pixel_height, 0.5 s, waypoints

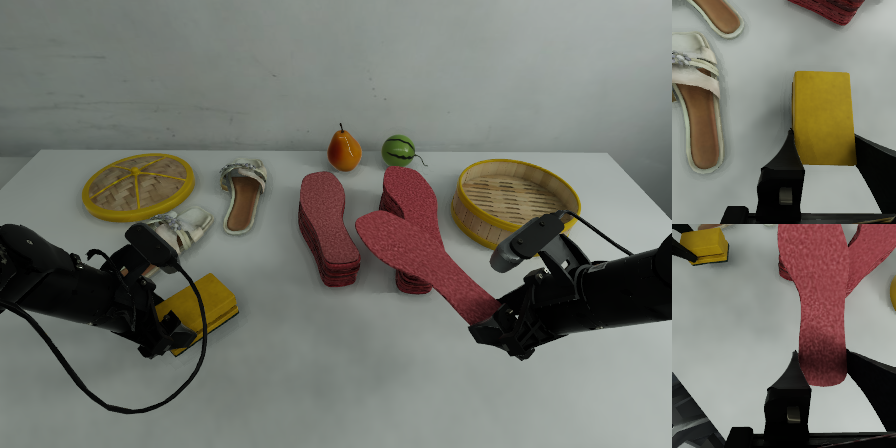R 196 401 277, -41 83 37, 74 6 67, 58. L -213 458 306, 34 88 33, 73 -2 -69, 61. Camera 512, 1 67 74, 100 -1 0

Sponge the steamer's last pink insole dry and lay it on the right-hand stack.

R443239127485568499496 L145333026501473500488
